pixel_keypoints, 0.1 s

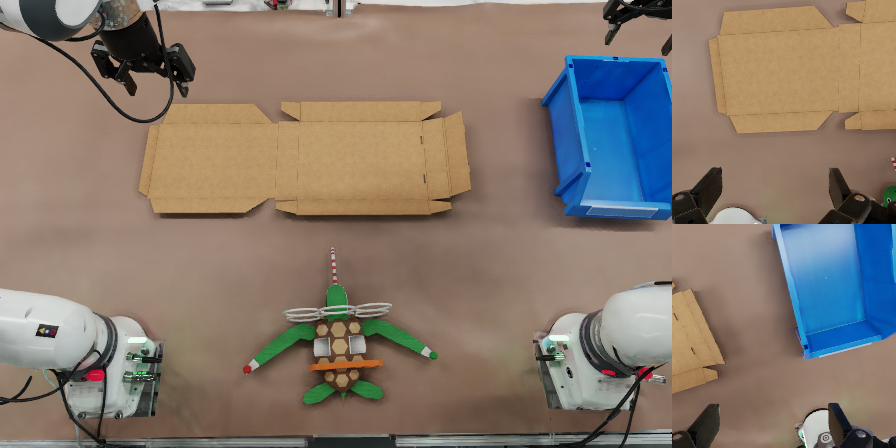R 514 -301 752, 0 53 85, 96 24 -15, 86. L -311 -231 777, 0 41 91, 100 2 -1, 85. Camera 1036, 0 -36 -93

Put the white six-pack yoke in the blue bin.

R827168502749255503812280501 L316256504374329504312329505
